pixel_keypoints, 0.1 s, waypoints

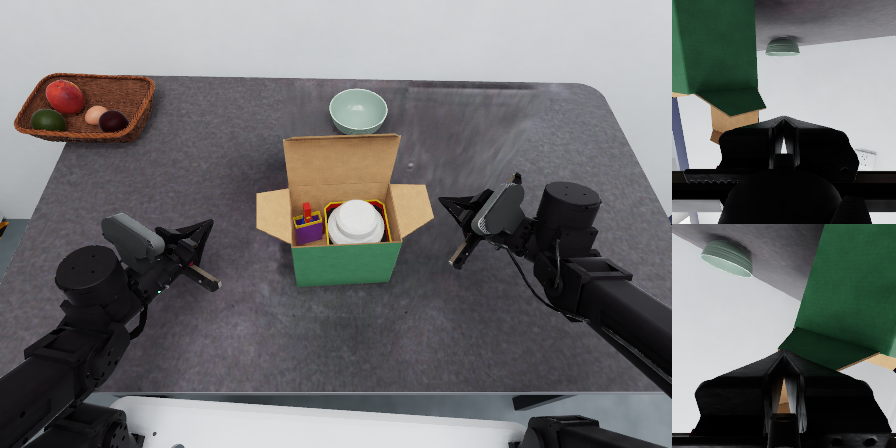R 178 -36 653, -66 -41 63, -62 77 -16, 0. L -199 3 622, 51 -61 61, -85 -46 25, 0. Camera 717, 3 -53 -85

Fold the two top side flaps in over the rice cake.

R664557545607489528599500524 L364589553410507545420515545
